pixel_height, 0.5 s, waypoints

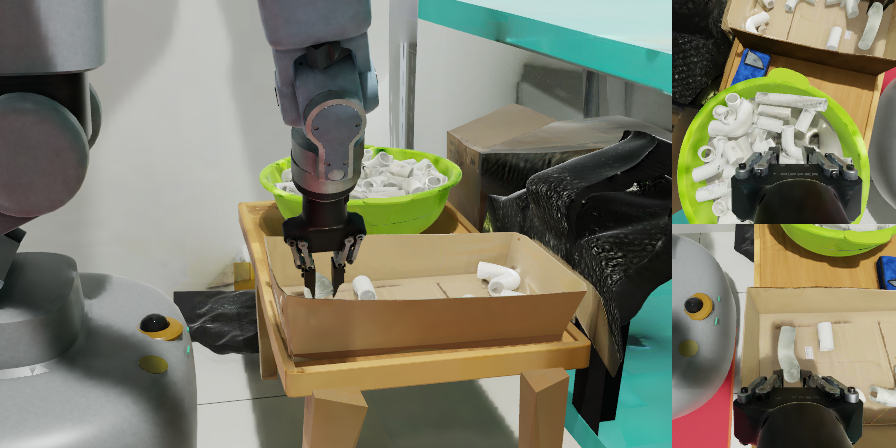R -15 425 961, -2 91 41, 99 -4 14, 22. L 19 336 1281, 17 97 -15, -90 10 -42, 31. Camera 477, 0 33 94, 100 0 0

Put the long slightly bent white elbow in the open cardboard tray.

R323300041500500500481 L349157132500500500501
